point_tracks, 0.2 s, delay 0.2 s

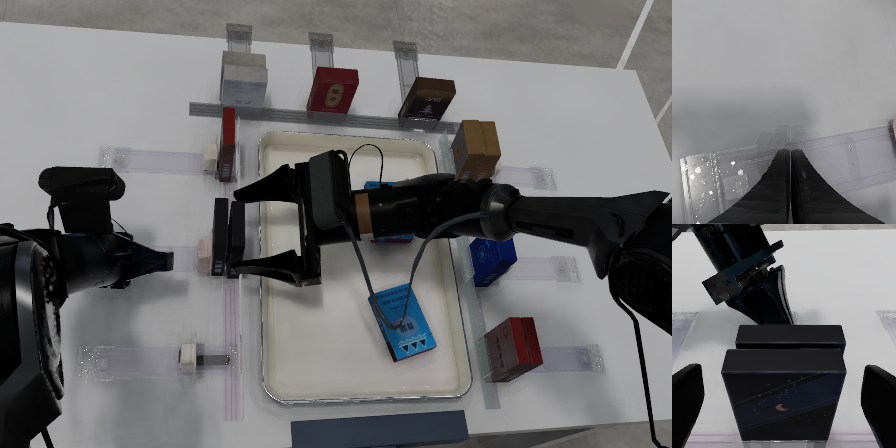R -101 6 703, -99 13 8, -8 -89 44, 82. L -240 34 734, 9 -2 100, 99 4 -9, 0. Camera 719, 21 -45 -87
0: (351.4, 215.6, 0.694)
1: (246.8, 271.5, 0.681)
2: (245.2, 190.0, 0.726)
10: (81.4, 260.7, 0.615)
11: (140.4, 253.5, 0.733)
12: (124.0, 252.7, 0.735)

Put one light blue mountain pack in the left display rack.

0: (371.3, 214.0, 0.688)
1: (265.8, 269.5, 0.676)
2: (263.9, 187.8, 0.721)
10: (81.9, 267.8, 0.617)
11: (139.6, 262.8, 0.735)
12: (123.2, 262.2, 0.737)
